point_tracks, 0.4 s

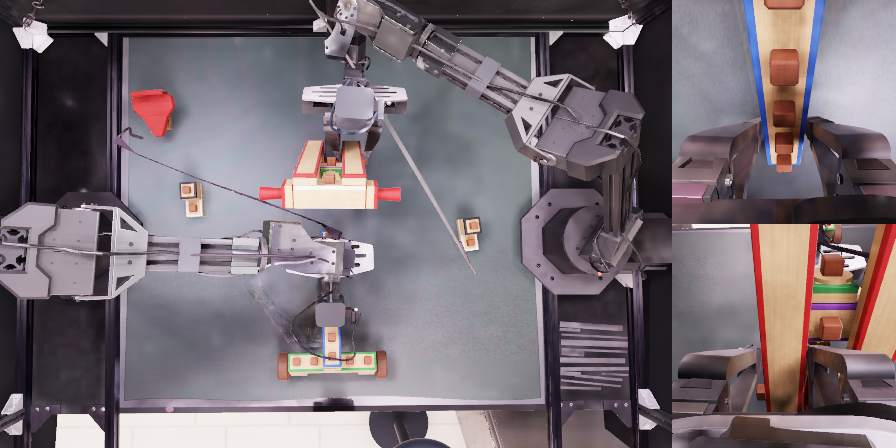R 26 -107 676, 0 80 60, -100 -1 1, 31. L -13 58 818, -3 4 100, -100 2 -3, 31. Camera 846, 1 -4 -100
0: (354.2, 81.3, 0.603)
1: (368.1, 157.0, 0.675)
2: (336.1, 156.7, 0.676)
10: (330.6, 256.0, 0.698)
11: (316.1, 254.3, 0.817)
12: (342.7, 253.8, 0.819)

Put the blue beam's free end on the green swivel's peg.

0: (354.1, 81.9, 0.596)
1: (358.6, 158.8, 0.667)
2: (345.9, 158.8, 0.666)
10: (331.5, 288.2, 0.635)
11: (325.7, 262.2, 0.751)
12: (337.0, 262.1, 0.751)
